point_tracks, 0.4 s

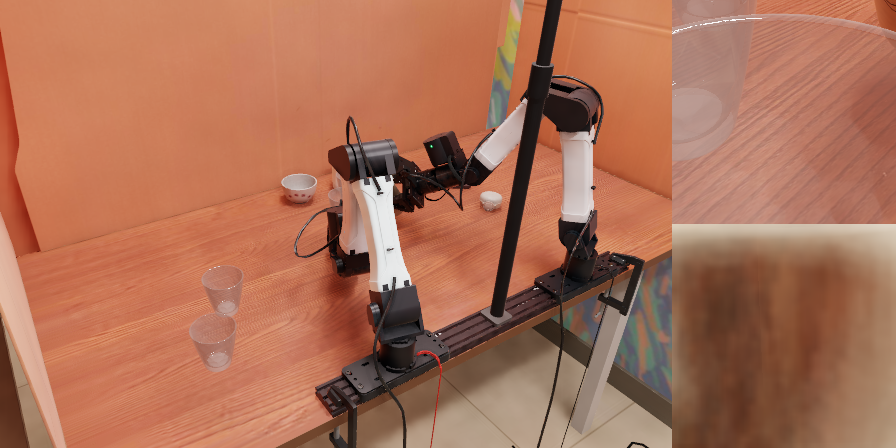R 128 -78 1427, -83 21 51, 8 -87 49, 66. L 50 19 1399, 18 -26 95, 98 11 -16, 73. Camera 782, 0 -85 -52
0: (431.8, 180.6, 1.365)
1: (387.0, 207.5, 1.406)
2: (388.1, 178.3, 1.448)
10: (348.6, 246.3, 1.285)
11: (375.2, 233.7, 1.392)
12: (337.8, 229.6, 1.406)

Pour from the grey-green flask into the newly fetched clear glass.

0: (462.4, 186.1, 1.394)
1: (413.2, 204.2, 1.412)
2: (416.2, 183.6, 1.468)
10: (349.8, 248.1, 1.285)
11: (375.8, 236.4, 1.391)
12: (341.2, 232.6, 1.406)
